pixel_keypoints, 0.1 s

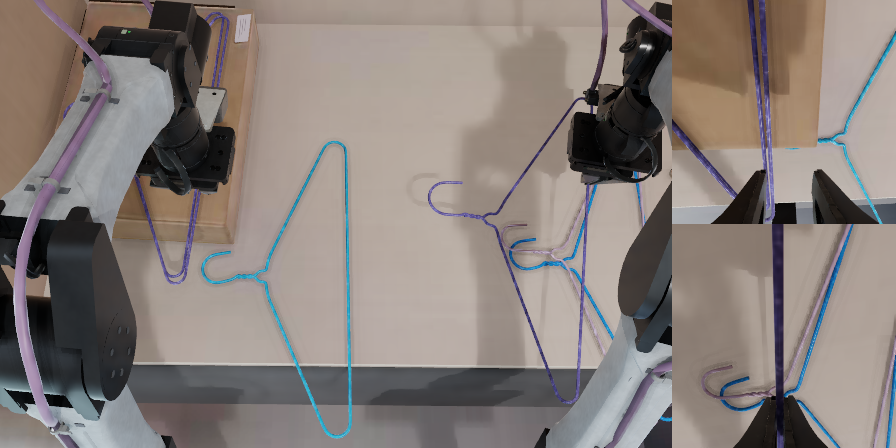R 328 -62 814, 1 39 92, 98 18 -9, 3. L -166 -48 764, -1 37 93, 100 9 -3, 23. Camera 836, 0 -38 -93

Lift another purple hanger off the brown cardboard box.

R816360529768430524782432525 L345383551384457542347453542
